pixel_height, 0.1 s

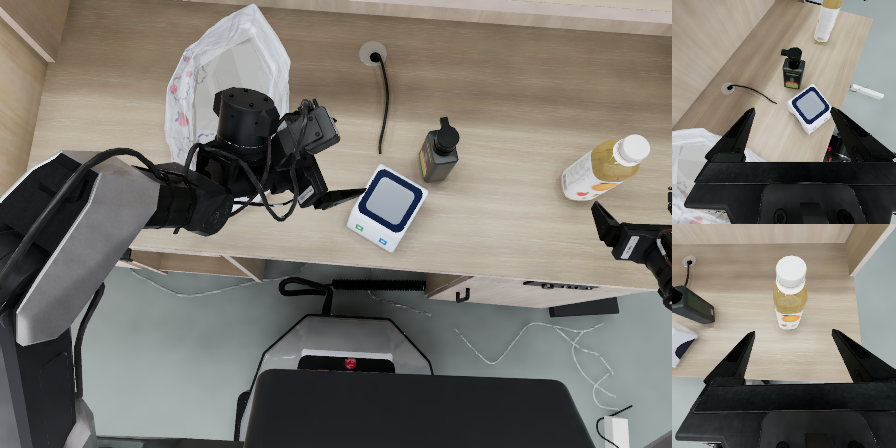R 425 673 182, 2 60 80, 100 0 -3, 101. L 8 645 252, 77 54 33, 38 3 -93, 102. Camera 837, 0 97 23, 100 0 0

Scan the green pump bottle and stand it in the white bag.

R637209164500500500499 L376151150497514502499
